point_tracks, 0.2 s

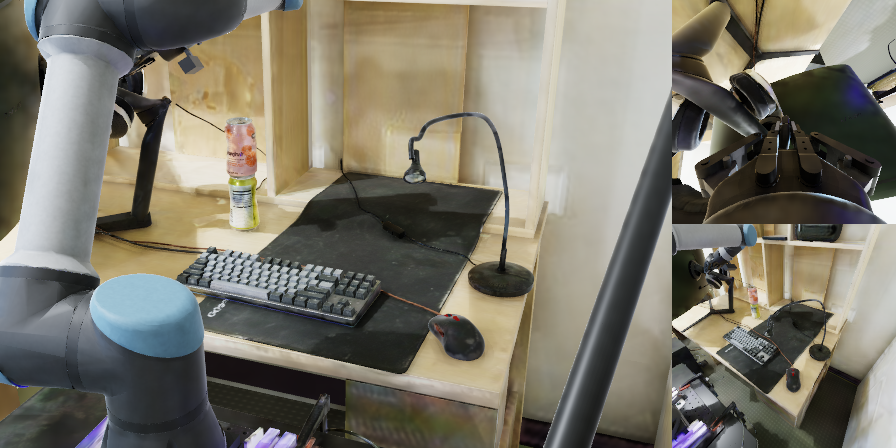R -432 -280 1459, -84 54 11, 0 19 -98, 14. Camera 660, 0 -92 -39
0: (161.8, 42.6, 1.447)
1: (113.5, 77.7, 1.476)
2: (108.3, 77.8, 1.443)

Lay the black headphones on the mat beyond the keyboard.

0: (164.8, 26.9, 1.427)
1: (115.0, 62.8, 1.451)
2: (112.0, 62.7, 1.432)
